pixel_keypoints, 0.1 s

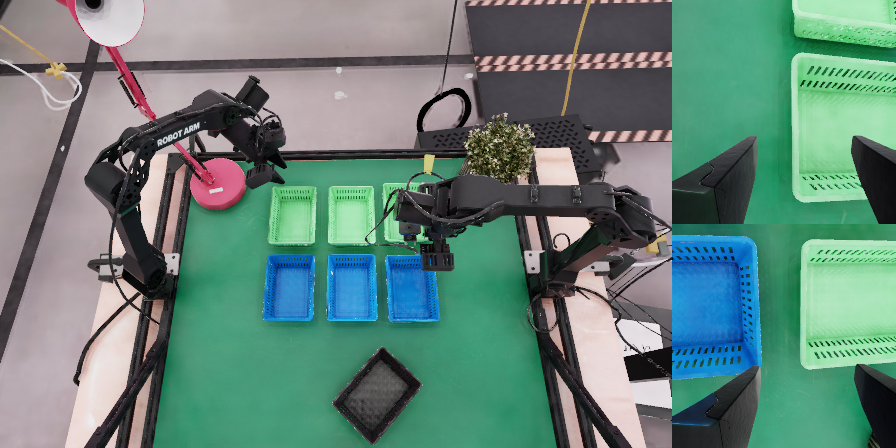R 196 21 923, -8 21 97, -1 -98 21, 49. L -133 -124 1035, 55 50 67, -1 80 -60, 48. Camera 1005, -3 -40 -92

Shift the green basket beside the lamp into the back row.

R608497500591540500589489501 L408372486440437484444404489
